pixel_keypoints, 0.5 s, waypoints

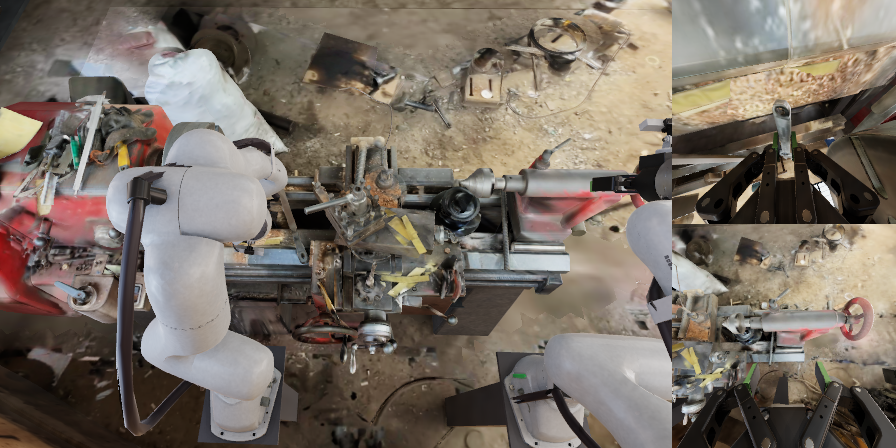R 586 -81 844, 4 -6 100, 100 0 -4, 88. L -254 -41 1263, -18 -13 98, -97 -12 -19, 20. Camera 1129, -2 -45 -89

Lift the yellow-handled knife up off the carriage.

L419487498412479498428482499
